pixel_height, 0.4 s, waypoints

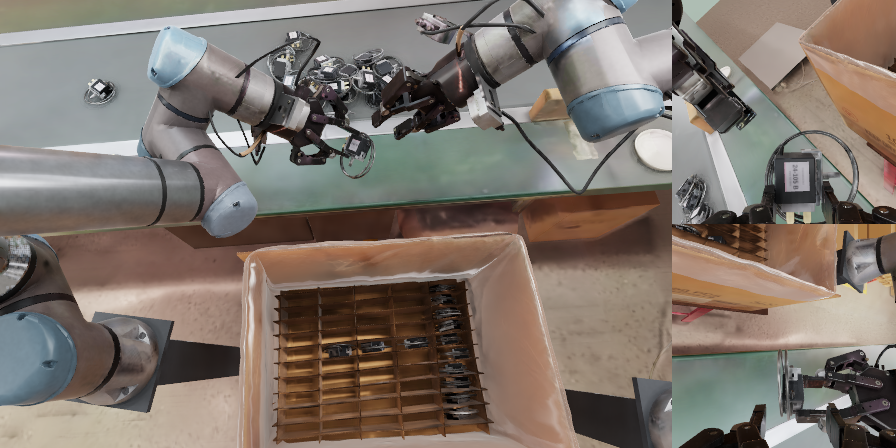R 58 489 364, -70 71 -4, -71 -70 -5, 52. L -14 540 368, 71 71 4, -43 47 -77, 39. Camera 737, -6 93 36, 100 6 0

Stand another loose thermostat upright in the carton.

R367140212502498498500 L346143197500500500461
